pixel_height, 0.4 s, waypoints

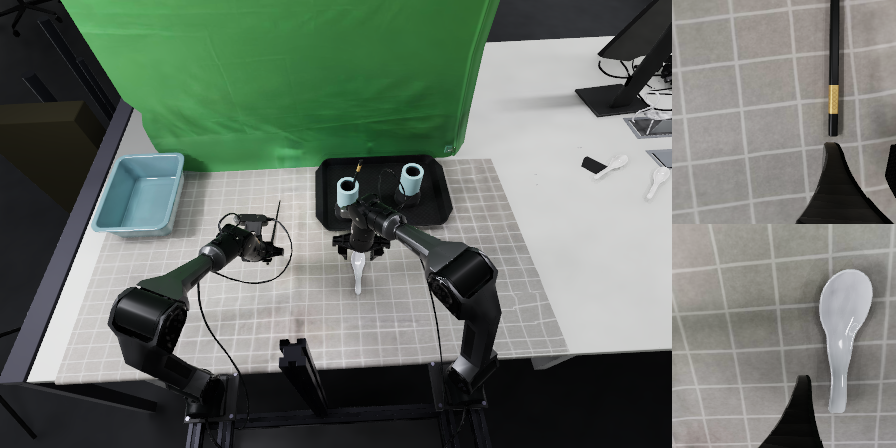R 40 849 453, -5 100 3, 100 5 -3, 63. L -225 872 469, 3 94 34, 100 -1 -7, 28. Camera 950, -2 84 54, 100 2 0

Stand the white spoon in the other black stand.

R358257036493500495499 L268246034501499500501
